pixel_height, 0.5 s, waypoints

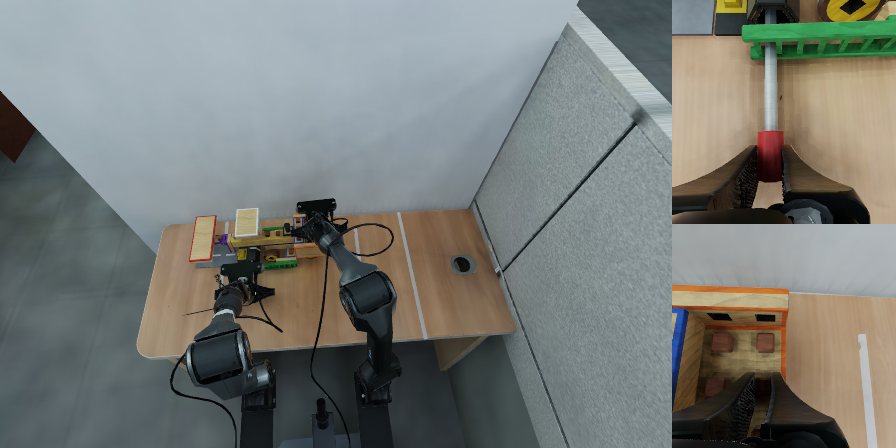R -47 919 591, -2 86 50, 99 -3 10, 13. L -254 996 419, -4 91 41, 100 1 9, 18. Camera 1026, 0 83 56, 100 0 0

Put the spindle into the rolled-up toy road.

R320232107500500500487 L250288031502500501482
